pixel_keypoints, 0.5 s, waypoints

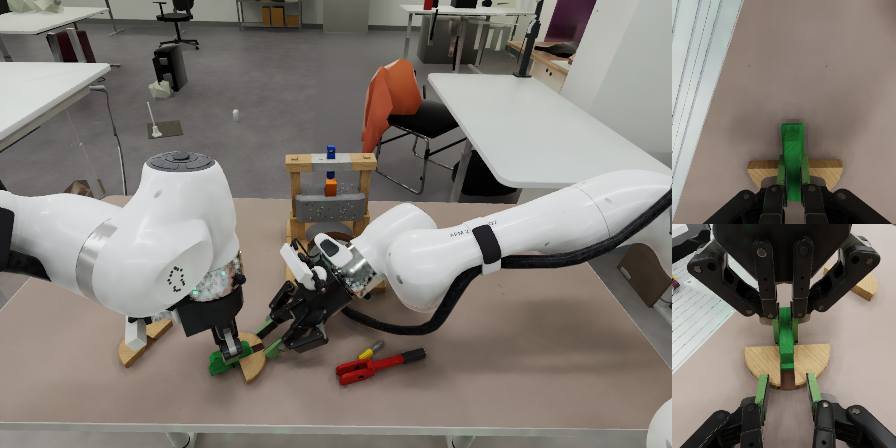R -117 201 628, -78 63 -4, -48 -55 69, 34. L -173 208 594, -3 80 60, -48 -53 69, 14. Camera 563, 3 -79 -61

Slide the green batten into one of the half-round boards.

R486608500439695497427656503 L391612511400679502404693519
